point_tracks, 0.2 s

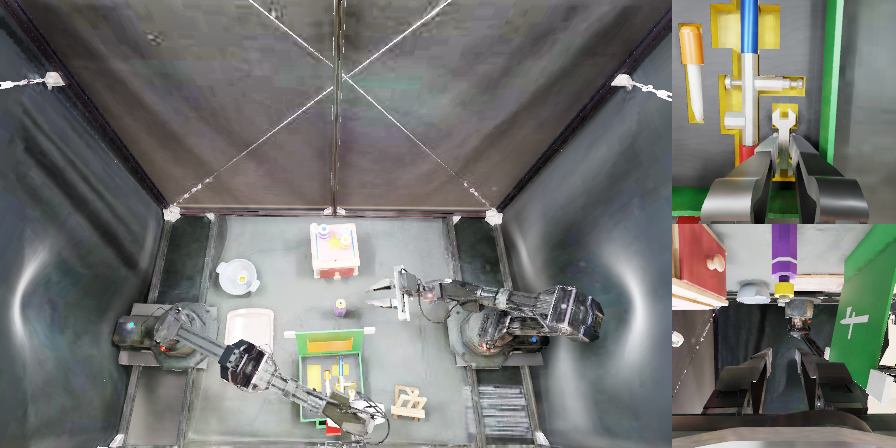R 95 207 1081, -97 13 20, 3 90 -43, 24. L 48 515 1098, -5 22 97, 100 -5 6, 7. Camera 1248, 2 -43 -90
0: (411.7, 292.4, 1.057)
1: (368.8, 288.7, 1.091)
2: (369.8, 303.8, 1.072)
10: (356.8, 412.1, 0.981)
11: (357.3, 400.7, 1.099)
12: (348.0, 401.5, 1.097)

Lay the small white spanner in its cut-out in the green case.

0: (411.7, 292.4, 1.057)
1: (368.8, 288.6, 1.091)
2: (369.8, 303.9, 1.071)
10: (356.5, 414.9, 0.976)
11: (356.2, 403.8, 1.093)
12: (349.4, 404.2, 1.092)
